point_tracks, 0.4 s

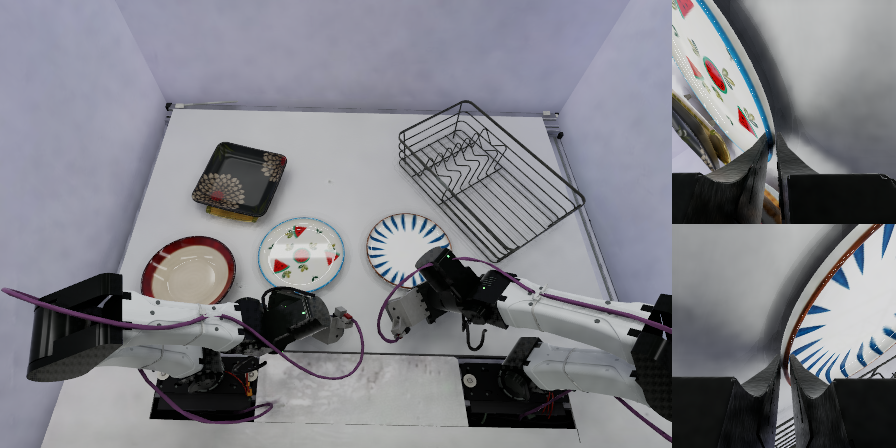R 216 134 888, -24 10 97, -43 -90 -1, 6. L -105 150 879, 21 -21 95, -18 95 25, 6. Camera 851, 0 -52 -85
0: (462.9, 287.3, 0.772)
1: (435.8, 289.8, 0.888)
2: (430.7, 279.1, 0.888)
10: (267.8, 315.8, 0.765)
11: (287.6, 297.5, 0.882)
12: (289.3, 286.8, 0.876)

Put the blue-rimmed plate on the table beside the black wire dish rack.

0: (463.3, 287.6, 0.772)
1: (436.1, 289.7, 0.888)
2: (432.1, 281.6, 0.888)
10: (265.2, 317.4, 0.766)
11: (283.2, 297.3, 0.884)
12: (284.7, 289.1, 0.879)
